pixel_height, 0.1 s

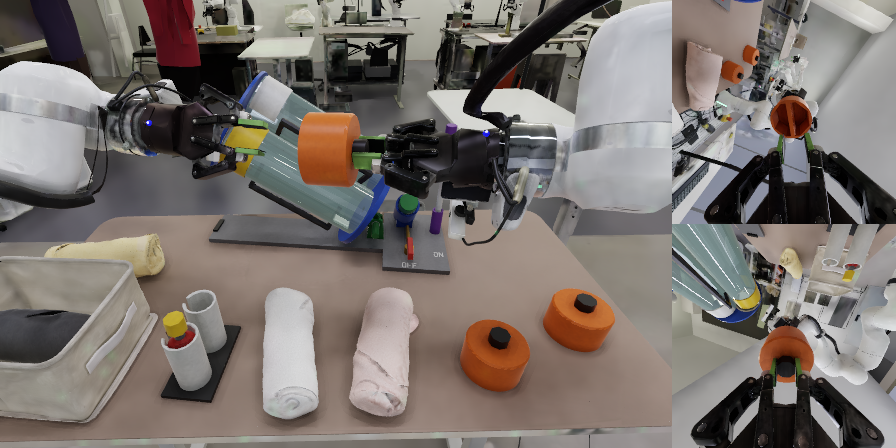R 35 205 467, -97 4 25, -23 24 -94, 30. L -116 200 509, 97 3 -24, 15 -86 49, 34. Camera 568, -1 57 82, 100 2 0

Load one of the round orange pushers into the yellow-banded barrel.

R360150366501500503470 L258139368500501498501
